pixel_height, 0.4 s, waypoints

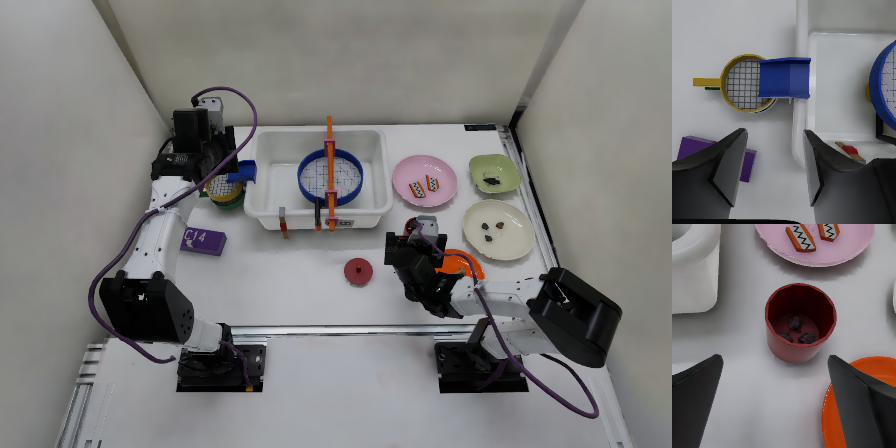R 193 863 472, 9 29 95, 99 -7 -7, 86. L -266 689 596, -3 61 79, 100 -3 5, 46. Camera 959, 0 85 52, 100 0 0

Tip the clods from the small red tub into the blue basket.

R417237099511520503501 L223160270500500500501
